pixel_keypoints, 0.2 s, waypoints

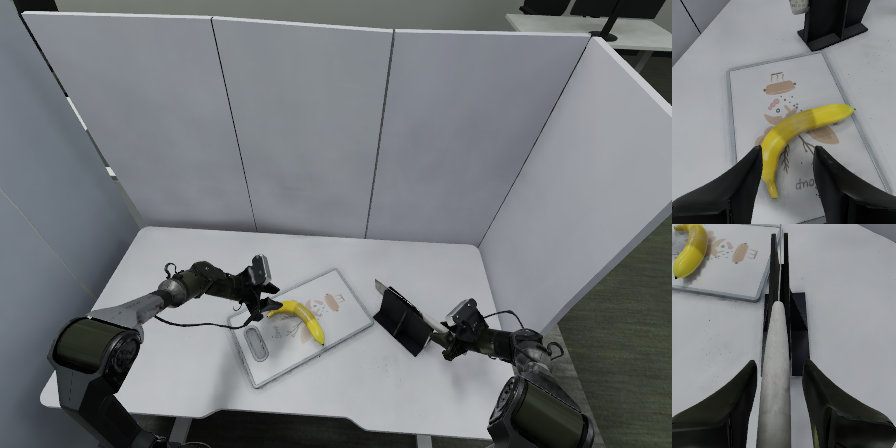R 257 268 860, -53 11 84, 73 -44 52, 36. L -154 192 892, 64 34 69, 29 72 -63, 41. Camera 929, 2 -67 -74

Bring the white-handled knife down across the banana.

R644675506595676503609653507 L402596500443624503438598497
